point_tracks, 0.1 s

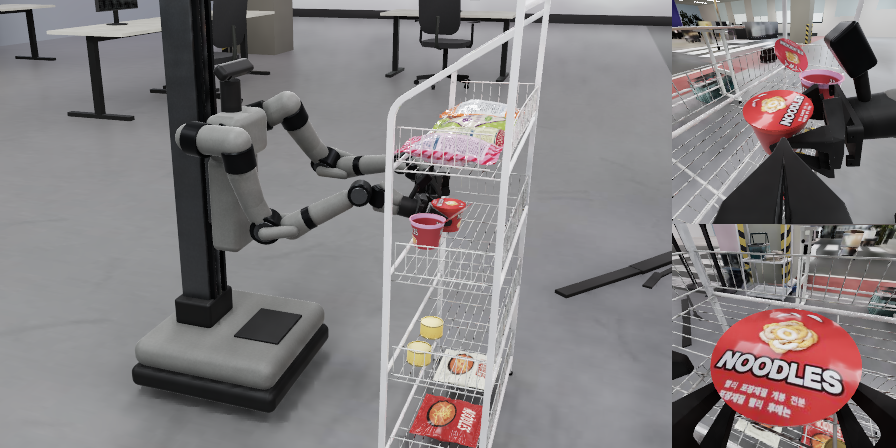R 302 -18 1968, 96 25 8, -1 34 -94, 79. L 293 -77 2022, 12 49 -86, -99 6 -11, 0. Base. Camera 427, 0 -94 -34
0: (403.8, 206.3, 1.958)
1: (443.1, 211.4, 2.015)
2: (448.0, 223.5, 1.922)
10: (429.6, 178.2, 2.126)
11: (436.2, 196.8, 2.021)
12: (443.1, 196.4, 2.023)
base: (0.000, 0.000, 0.000)

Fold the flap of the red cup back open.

0: (403.8, 206.2, 1.959)
1: (443.1, 211.5, 2.014)
2: (447.9, 223.2, 1.923)
10: (429.7, 178.7, 2.126)
11: (436.5, 197.4, 2.022)
12: (443.4, 197.1, 2.024)
